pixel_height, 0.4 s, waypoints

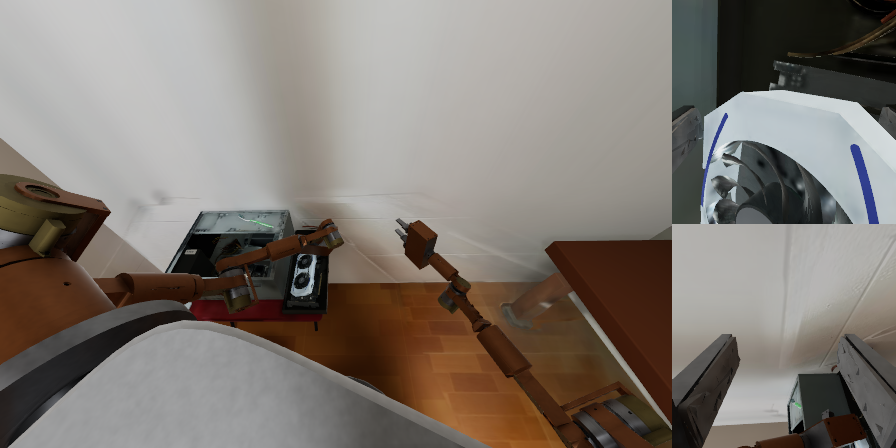R 210 642 552, -46 10 88, 8 99 -7, 44. L -165 843 565, -40 91 14, 91 38 13, 78. Base. Head 23 49. Camera 919, -3 75 67, 100 4 0

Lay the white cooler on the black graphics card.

R399227277500500499499 L306257069501502500459 B500500500 E499499
